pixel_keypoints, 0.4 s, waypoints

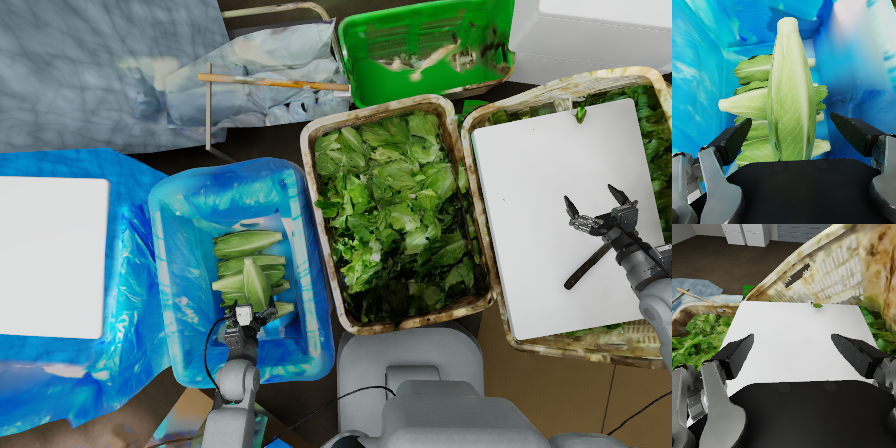R 583 -78 997, -18 -77 61, 96 -27 -6, 100. L -242 219 1272, -3 -49 87, 99 -13 -4, 100. Camera 1684, -6 -2 -100

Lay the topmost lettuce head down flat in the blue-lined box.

L415640526441596524402604524
